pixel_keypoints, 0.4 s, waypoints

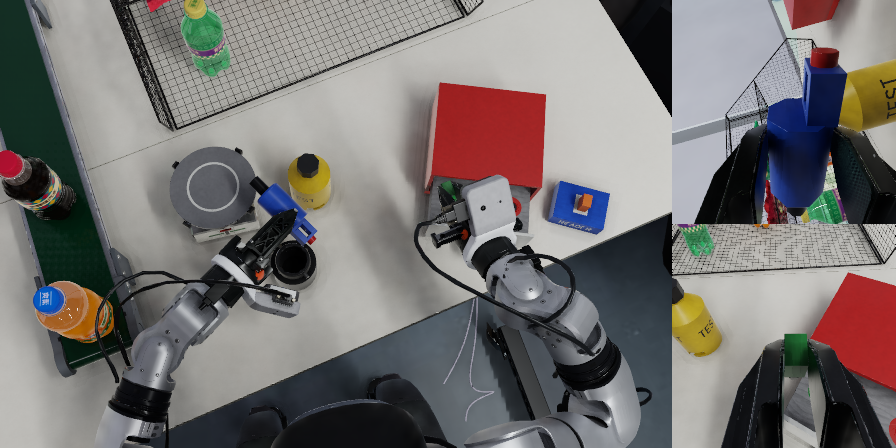R 138 -40 827, -35 -69 63, 93 -35 13, 11. L -61 -6 845, 64 -69 35, -27 22 94, 32. Camera 941, 0 -29 -96

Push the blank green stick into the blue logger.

R586573493504498474516481476 L385597500450496483453491518
